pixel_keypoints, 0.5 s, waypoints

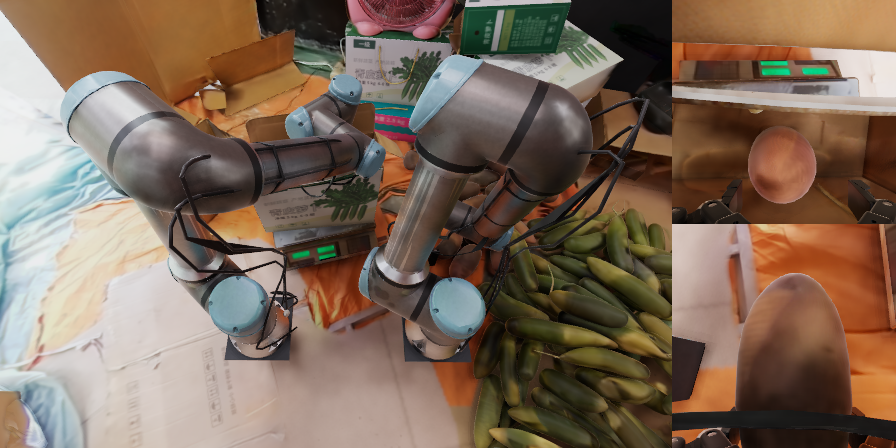R 252 111 1110, -12 76 63, -21 -64 74, 82. L -37 -148 1051, -20 50 84, -96 5 -26, 87. Camera 1128, -2 -47 -88

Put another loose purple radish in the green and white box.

R620406420592462418582440388 L489322353464378373507374368
